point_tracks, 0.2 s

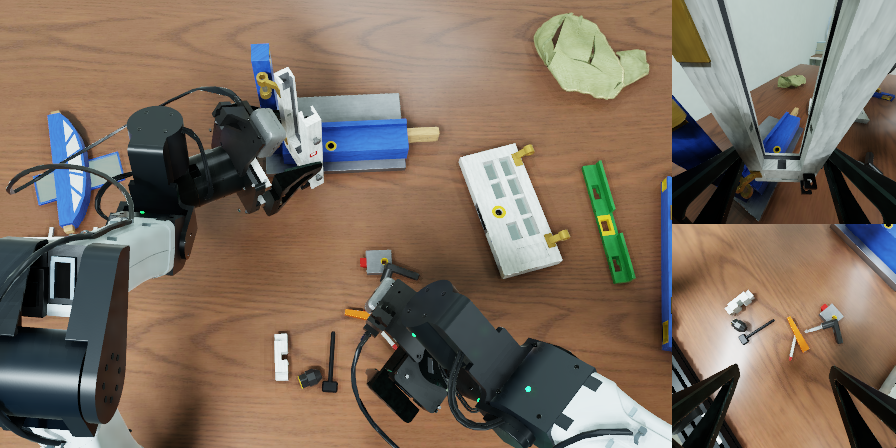R 74 138 804, -41 -1 91, 62 -73 27, 91. L -48 -98 850, 84 -37 40, 50 82 -28, 74. Camera 901, 0 -34 -94
0: (459.6, 364.2, 0.695)
1: (370.7, 381.9, 0.789)
2: (428.2, 306.7, 0.819)
10: (207.1, 177.3, 0.802)
11: (315.4, 174.5, 0.837)
12: (278.3, 113.6, 0.863)

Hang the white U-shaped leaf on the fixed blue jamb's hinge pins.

0: (459.5, 364.0, 0.694)
1: (370.7, 381.8, 0.789)
2: (428.3, 306.6, 0.819)
10: (208.9, 180.3, 0.811)
11: (307.7, 164.4, 0.853)
12: (287.4, 131.5, 0.868)
